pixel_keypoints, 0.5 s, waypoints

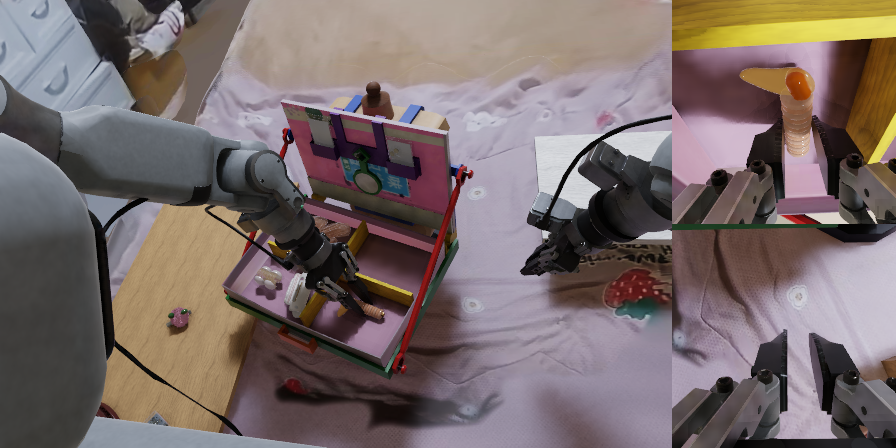R 289 65 774, -25 41 88, 51 -72 48, 17. L 47 137 852, 60 69 41, 50 -72 49, 18. Camera 860, -22 -64 -74

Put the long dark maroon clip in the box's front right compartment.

R744517500686580499695548501 L485550501536605503522640497
